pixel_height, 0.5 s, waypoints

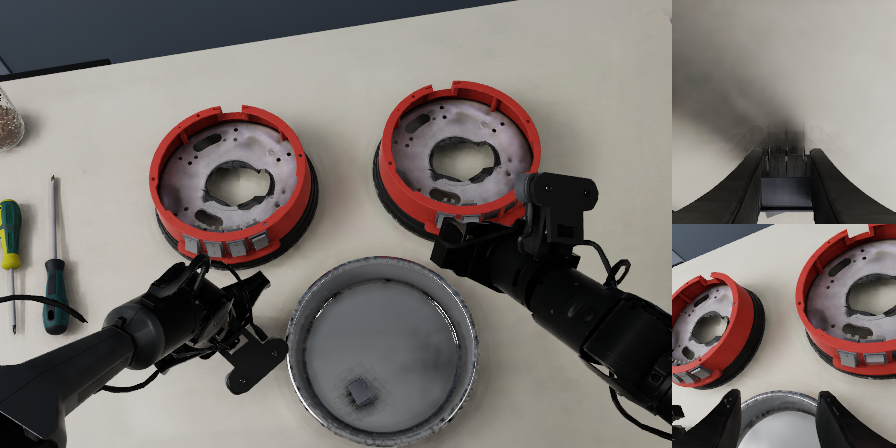R 110 630 289, -43 58 69, 87 48 13, 41. L -184 829 238, -8 99 10, -75 0 -67, 25. Camera 852, -4 90 43, 100 4 0

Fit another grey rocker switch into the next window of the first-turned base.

R456222206499502499501 L264295086498440462475
